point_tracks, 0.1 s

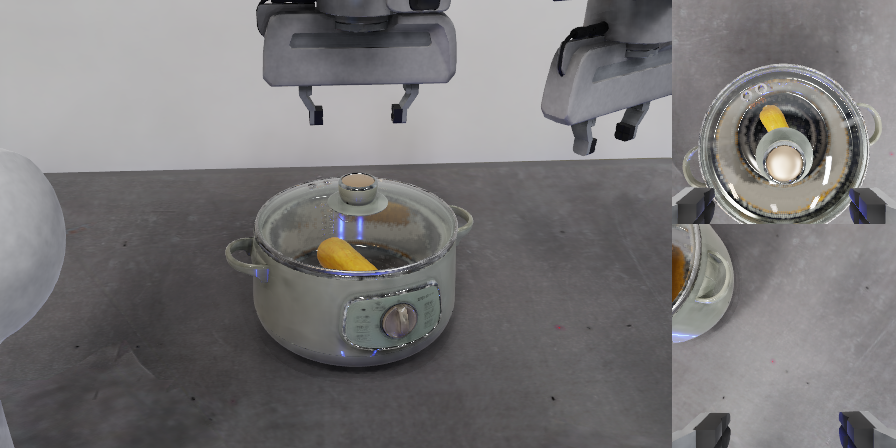R 296 -95 724, 0 88 48, 82 -27 51, 59. L 24 -120 719, 0 88 48, 100 -3 7, 76. Camera 506, 0 -88 -48
0: (629.6, 24.7, 0.667)
1: (583.2, 144.4, 0.704)
2: (627.6, 129.6, 0.744)
10: (360.0, -1.6, 0.662)
11: (401.6, 112.3, 0.723)
12: (313.4, 114.3, 0.716)

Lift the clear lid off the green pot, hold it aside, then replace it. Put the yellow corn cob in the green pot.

0: (629.7, 24.7, 0.667)
1: (582.9, 144.5, 0.704)
2: (627.8, 129.7, 0.745)
10: (360.0, 0.1, 0.663)
11: (402.8, 113.5, 0.724)
12: (313.3, 115.9, 0.717)
